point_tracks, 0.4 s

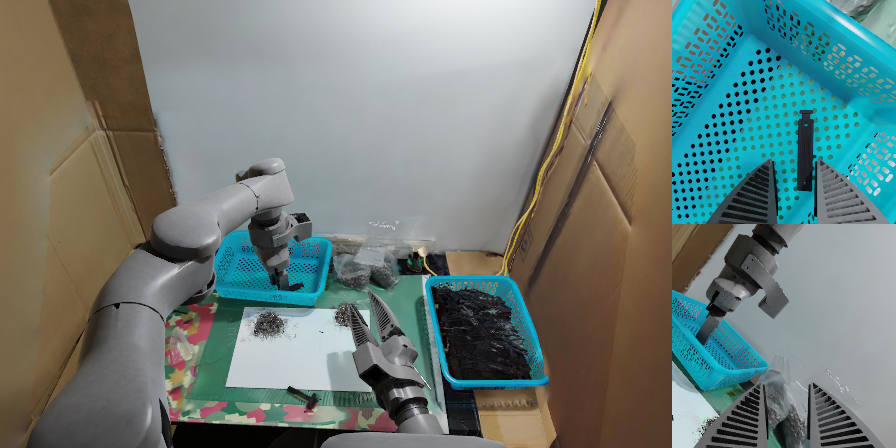R 57 164 949, -26 -60 76, 74 -63 -24, 40. L -139 154 1140, 1 70 71, 50 61 -61, 38. Camera 878, 0 -76 -65
0: (384.1, 351.9, 0.858)
1: (353.0, 313.0, 0.956)
2: (375.3, 295.6, 0.942)
10: (273.9, 254.9, 1.055)
11: (284.2, 295.2, 1.123)
12: (274.0, 278.7, 1.158)

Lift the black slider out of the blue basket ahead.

0: (384.2, 351.9, 0.858)
1: (353.2, 313.0, 0.956)
2: (375.2, 295.7, 0.942)
10: (274.3, 255.7, 1.054)
11: (283.0, 293.5, 1.127)
12: (276.0, 282.1, 1.152)
